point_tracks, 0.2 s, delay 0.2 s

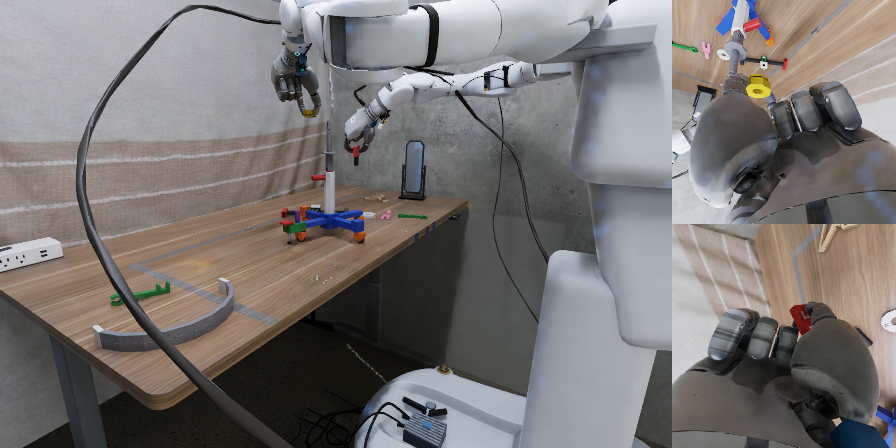R 81 -268 1365, 14 52 84, 97 10 -22, 10, tips -44 -152 230, -43 -168 230, -20 -142 134, 1 -143 131, 21 -149 123. L -71 -302 995, 19 88 44, -72 -18 67, 34, tips -67 144 219, -67 190 220, -32 149 122, -11 151 120, 9 157 112. Camera 329, 0 -96 -27
0: (354.7, 127.9, 1.264)
1: (353.9, 151.6, 1.368)
2: (361.7, 152.1, 1.362)
3: (-0.044, -0.152, 0.230)
4: (-0.043, -0.168, 0.230)
5: (-0.020, -0.142, 0.134)
6: (0.001, -0.143, 0.131)
7: (0.021, -0.149, 0.123)
10: (299.3, 65.0, 0.942)
11: (303.1, 112.6, 1.013)
12: (316.5, 112.0, 0.977)
13: (-0.067, 0.144, 0.219)
14: (-0.067, 0.190, 0.220)
15: (-0.032, 0.149, 0.122)
16: (-0.011, 0.151, 0.120)
17: (0.009, 0.157, 0.112)

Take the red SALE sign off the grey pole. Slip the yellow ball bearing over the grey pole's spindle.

0: (357.8, 157.6, 1.345)
1: (360.9, 178.2, 1.446)
2: (365.8, 178.7, 1.439)
10: (318.4, 59.5, 0.966)
11: (325.2, 106.2, 1.024)
12: (330.0, 105.9, 1.010)
14: (-0.067, 0.189, 0.220)
